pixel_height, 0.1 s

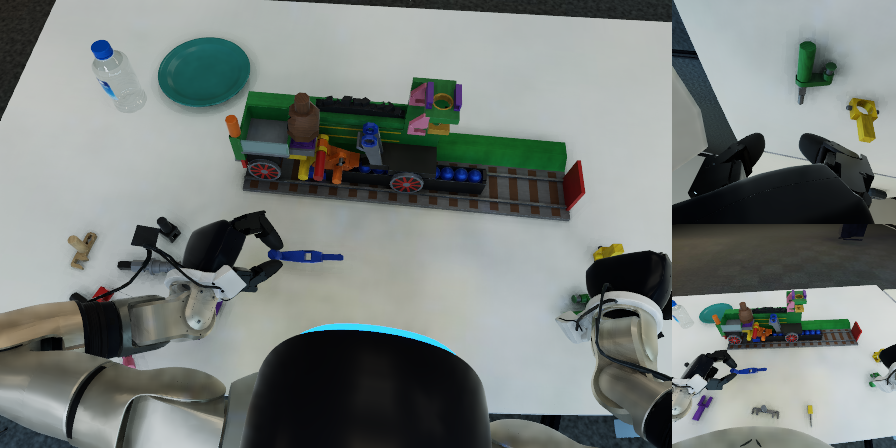R 389 608 181, 63 78 -7, -8 15 99, 34, tips -16 58 133, -17 99 130, -51 38 63. L -85 614 256, 72 67 18, 6 -33 94, 13, tips 3 70 124, 4 89 130, 43 37 57. Camera 699, 0 90 44, 100 0 0

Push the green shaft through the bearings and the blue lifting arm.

R636306091500500500506t500500500i500499500 L280247098522509493487i500500500
